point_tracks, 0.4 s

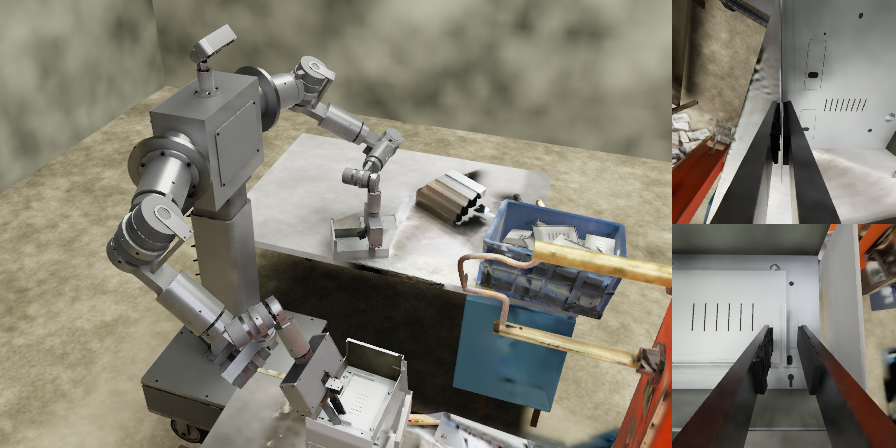R 4 425 1408, 43 84 34, -40 51 -76, 21. L 130 104 2282, 0 83 57, -9 -56 82, 2. Camera 1404, 0 -83 -56
0: (313.9, 374.2, 1.367)
1: (341.2, 408.1, 1.424)
2: (333.8, 421.8, 1.393)
10: (373.1, 225.3, 2.214)
11: (371.7, 250.8, 2.291)
12: (372.5, 254.5, 2.273)

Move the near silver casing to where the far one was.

0: (313.6, 367.7, 1.356)
1: (342.6, 399.3, 1.419)
2: (332.1, 418.7, 1.375)
10: (373.1, 221.8, 2.205)
11: (371.6, 247.7, 2.281)
12: (372.4, 251.0, 2.265)
